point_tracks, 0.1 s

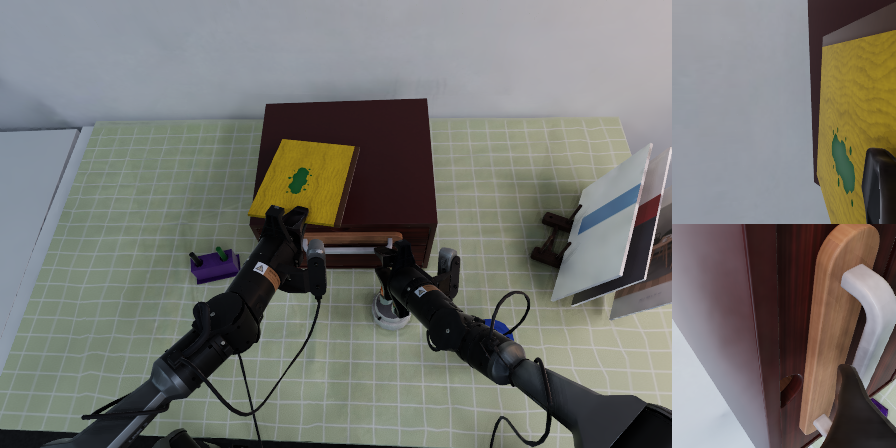R 84 66 832, -40 -38 83, 6 90 44, 34. L -55 -12 724, 37 -65 66, 1 71 70, 5. Camera 945, -8 -48 -88
0: (419.3, 294.6, 0.732)
1: (382.4, 247.6, 0.820)
2: (382.8, 273.6, 0.844)
10: (264.4, 271.2, 0.645)
11: (301.3, 221.9, 0.733)
12: (300.3, 210.4, 0.716)

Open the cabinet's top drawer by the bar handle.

0: (419.3, 294.6, 0.732)
1: (382.4, 247.7, 0.820)
2: (382.8, 273.6, 0.844)
10: (261.4, 271.2, 0.635)
11: (299.7, 218.1, 0.718)
12: (298.6, 209.0, 0.704)
